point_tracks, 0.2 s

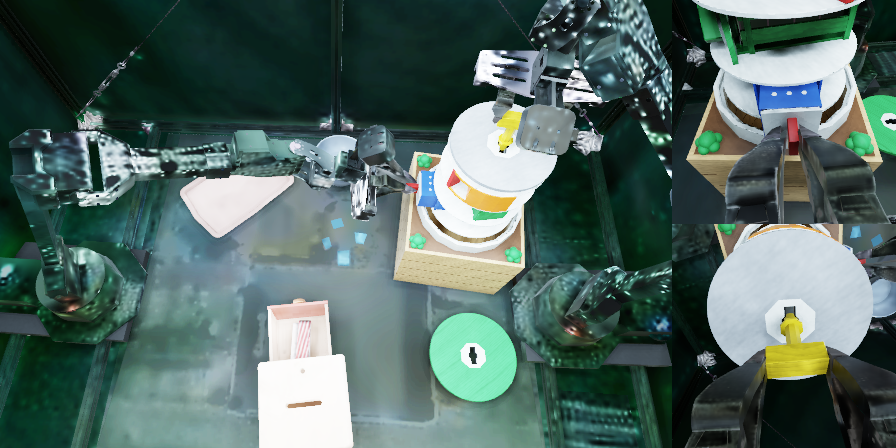R 240 -136 617, 1 42 91, -97 -20 10, 42. L 125 -63 795, 93 19 30, -6 91 -40, 7. Camera 927, 1 -41 -91
0: (552.2, 54.6, 0.508)
1: (538.7, 126.3, 0.614)
2: (491.6, 118.0, 0.621)
10: (343.7, 171.9, 0.759)
11: (408.4, 194.6, 0.790)
12: (408.3, 180.6, 0.801)

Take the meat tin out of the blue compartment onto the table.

0: (552.6, 54.7, 0.508)
1: (522.7, 123.4, 0.616)
2: (507.6, 120.7, 0.618)
10: (340.6, 171.2, 0.759)
11: (405.6, 191.7, 0.791)
12: (405.5, 181.5, 0.799)
